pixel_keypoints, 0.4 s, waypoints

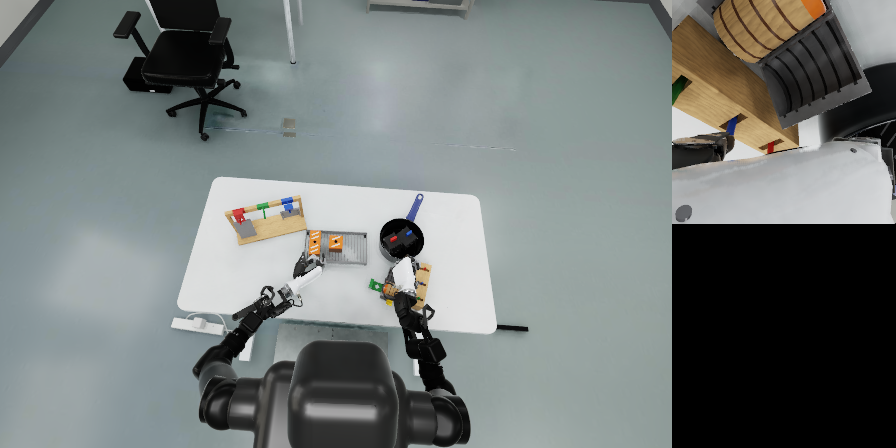R 272 176 1143, 37 17 91, -54 -76 37, 76, tips -51 89 195, -52 194 180, -63 128 153, -84 130 144, -104 131 134. L -85 112 1177, 4 -64 76, 100 5 -1, 62, tips 39 111 194, 40 194 190, 56 130 159, 76 134 150, 96 137 141. Camera 1147, 2 -43 -90

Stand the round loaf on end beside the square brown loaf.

R568571499584589498565554500t500501500i500499500 L474581501490545501466544500t500501500i500500500
